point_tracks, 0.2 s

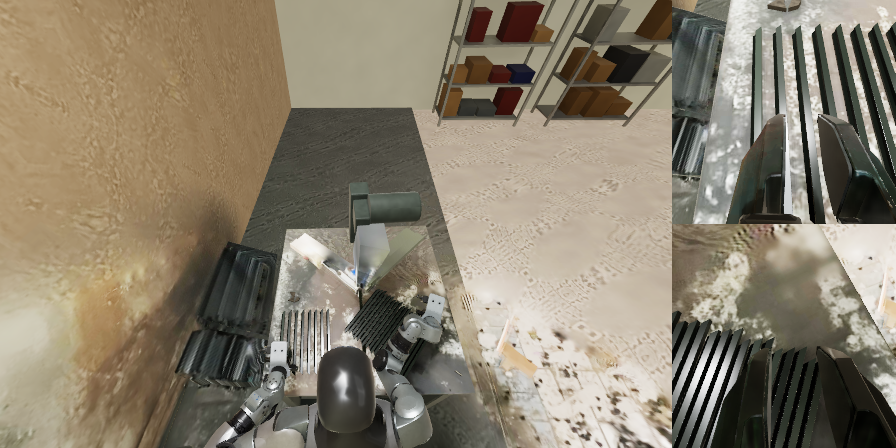R 333 318 934, 31 0 95, 91 29 -30, 24. L -172 432 905, 3 -23 97, 100 1 -3, 18. Camera 1055, -3 -66 -75
0: (430.3, 325.6, 0.820)
1: (423.1, 310.7, 0.941)
2: (435.5, 315.5, 0.928)
10: (277.8, 376.2, 0.788)
11: (291.8, 348.8, 0.905)
12: (280.9, 348.6, 0.906)

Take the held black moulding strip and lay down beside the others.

0: (430.3, 325.5, 0.820)
1: (423.1, 310.7, 0.941)
2: (435.6, 315.5, 0.928)
10: (282.7, 372.5, 0.778)
11: (297.0, 345.9, 0.894)
12: (286.2, 345.5, 0.896)
